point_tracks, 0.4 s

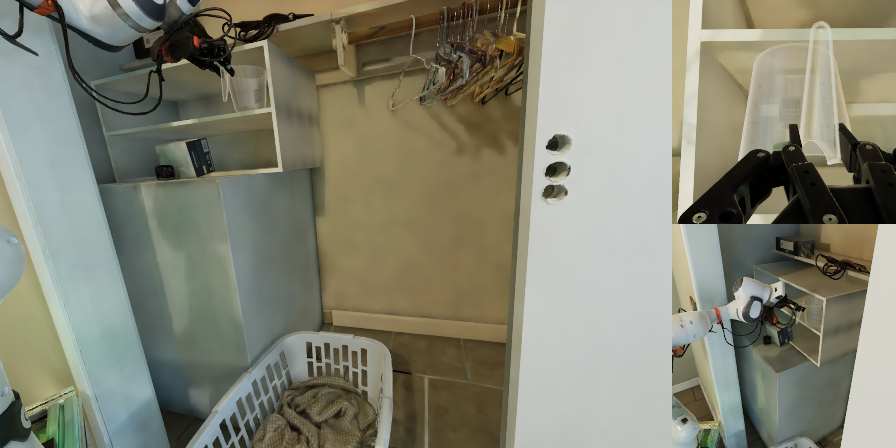R -327 -451 802, 32 25 91, -94 0 34, 29. Camera 19, -8 -97 -22
0: (193.4, 36.8, 0.693)
1: (232.6, 70.8, 0.794)
2: (219.4, 73.8, 0.811)

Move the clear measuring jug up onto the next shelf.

0: (193.5, 37.2, 0.694)
1: (229.3, 71.8, 0.800)
2: (222.5, 73.4, 0.808)
